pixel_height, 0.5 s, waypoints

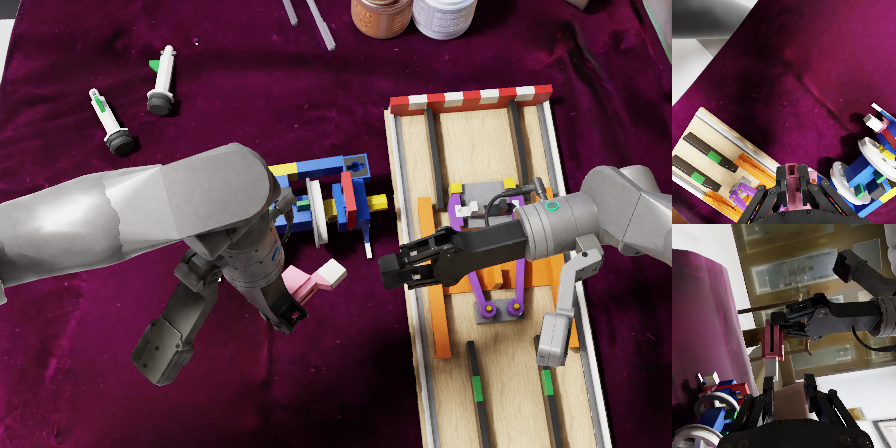R 57 875 240, -97 8 -23, -12 -98 16, 28. L -62 894 197, 9 98 -15, -73 17 67, 11. Camera 1113, 0 95 32, 100 0 0

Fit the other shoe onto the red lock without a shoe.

R392272238500500500499 L288320233500505498489
